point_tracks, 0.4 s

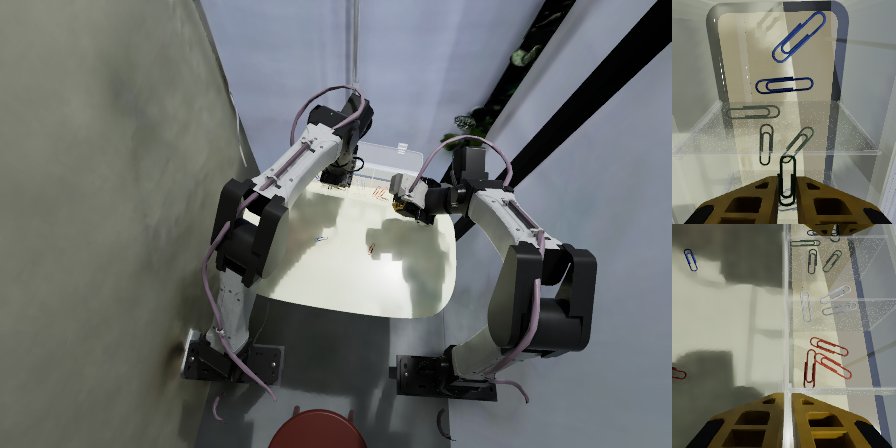R 144 -49 803, -68 -1 73, 22 -96 20, 2. L 10 -115 837, 4 21 98, 23 -95 19, 7. Camera 817, 1 -38 -92
0: (444.5, 201.0, 0.716)
1: (396.6, 207.6, 0.801)
2: (398.4, 198.6, 0.806)
10: (338.8, 157.0, 0.719)
11: (341.5, 171.4, 0.839)
12: (339.0, 181.8, 0.834)

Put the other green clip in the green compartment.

0: (444.5, 201.0, 0.716)
1: (396.7, 207.1, 0.801)
2: (398.3, 199.0, 0.805)
10: (337.8, 159.3, 0.728)
11: (340.1, 174.9, 0.847)
12: (337.9, 183.8, 0.842)
